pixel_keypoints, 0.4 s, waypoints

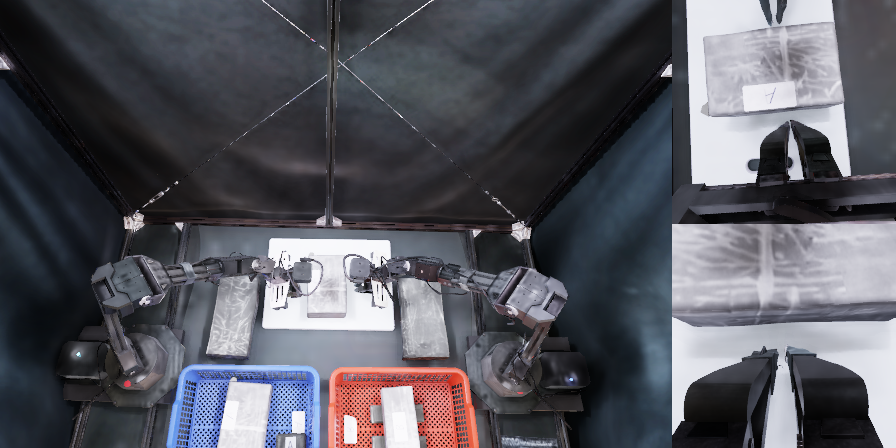R 60 177 1274, -58 35 74, 2 -90 44, 0. L -106 191 1279, 50 42 75, -1 87 -48, 0. Camera 1255, 3 -46 -89

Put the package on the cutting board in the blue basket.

R550577505523599505523590505 L437576497463604496463589499
